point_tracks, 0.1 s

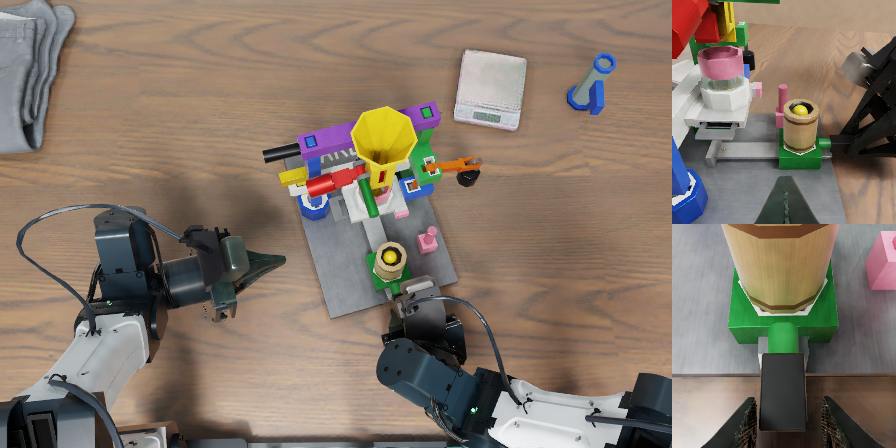R 96 125 906, -22 -46 86, 96 -27 10, 31. L -74 47 812, 94 -20 28, 29 90 -33, 0. Camera 925, 0 -33 -95
0: (436.3, 370.8, 0.803)
1: (388.3, 319.4, 0.903)
2: (423.0, 308.8, 0.908)
10: (178.8, 283.4, 0.779)
11: (278.2, 269.2, 0.809)
12: (274.1, 254.3, 0.816)

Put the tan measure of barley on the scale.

0: (436.4, 369.6, 0.791)
1: (386.6, 316.1, 0.890)
2: (424.7, 304.6, 0.895)
10: (178.8, 283.4, 0.779)
11: (278.2, 269.2, 0.809)
12: (274.1, 254.4, 0.815)
